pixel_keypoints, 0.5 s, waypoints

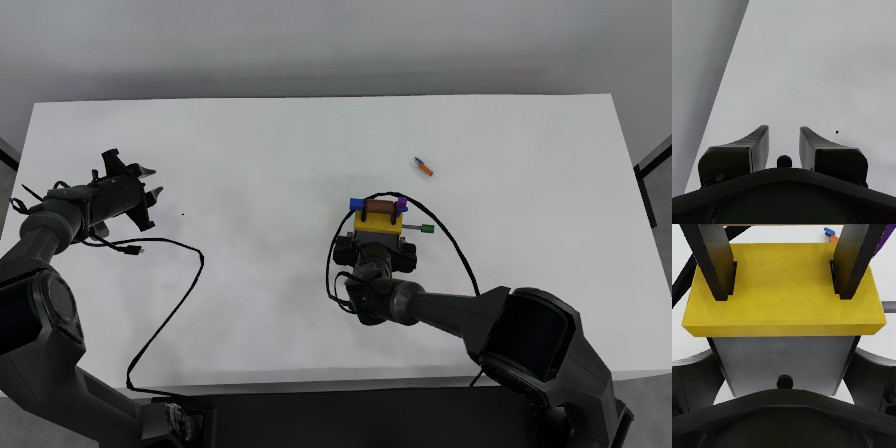R 74 38 908, 11 -31 94, 99 11 -8, 90. L -340 -76 885, 18 -28 94, 38 90 19, 26. Camera 954, -2 -38 -93

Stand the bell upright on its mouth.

R528582518508536509544536517 L276460500321453499312423500
